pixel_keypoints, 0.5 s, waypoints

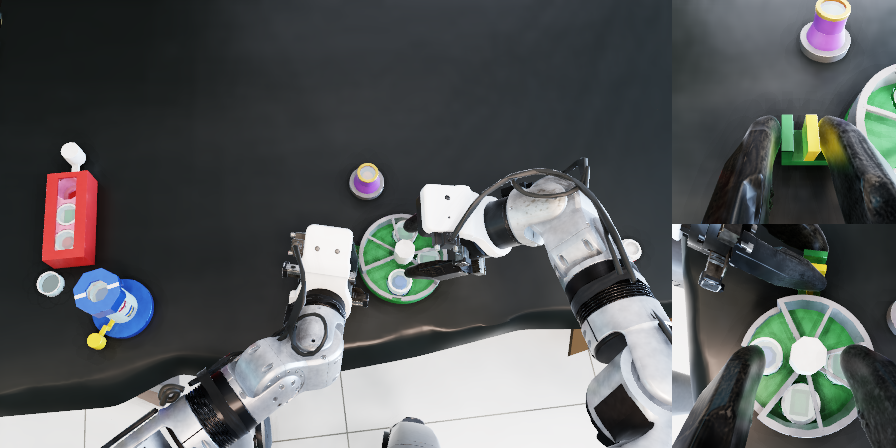R 88 27 686, -69 24 68, 3 -93 36, 40. L -3 26 729, 12 -57 81, 99 13 -5, 19. Camera 723, 0 -35 -94

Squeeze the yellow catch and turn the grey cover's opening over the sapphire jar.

R672497500578577499577496501 L484640499505536500489534498
